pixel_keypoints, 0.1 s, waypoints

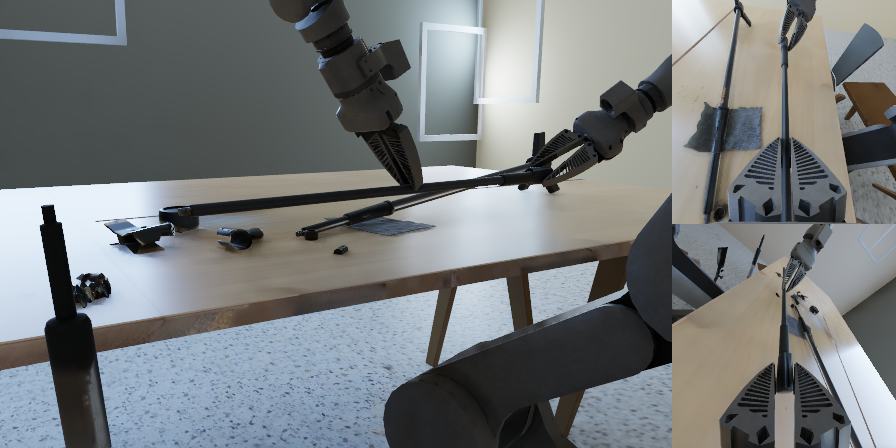R 398 -99 1180, -82 57 -5, -50 -68 54, 33. L 119 -70 970, 48 76 44, 61 7 -79, 14. Camera 206, 0 -98 -18

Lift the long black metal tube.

R750373491704431498696421483 L540342499578436506570435494
